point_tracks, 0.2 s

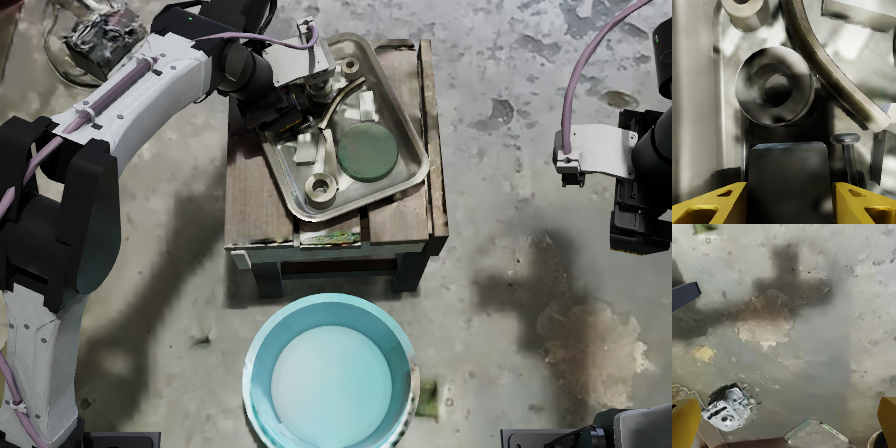R 321 -33 758, 1 33 94, 20 -93 32, 91. L -71 -172 926, 36 8 93, 37 90 -22, 38. Camera 1201, 0 -32 -95
0: (675.4, 147.5, 0.645)
1: (622.1, 241.4, 0.740)
2: (628.4, 149.8, 0.776)
10: (240.1, 72.4, 0.814)
11: (291.3, 116.1, 0.919)
12: (276.3, 78.9, 0.932)

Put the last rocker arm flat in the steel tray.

0: (675.3, 147.4, 0.645)
1: (622.1, 241.2, 0.741)
2: (628.3, 149.7, 0.776)
10: (240.8, 72.8, 0.816)
11: (287.3, 104.6, 0.925)
12: (282.3, 91.9, 0.929)
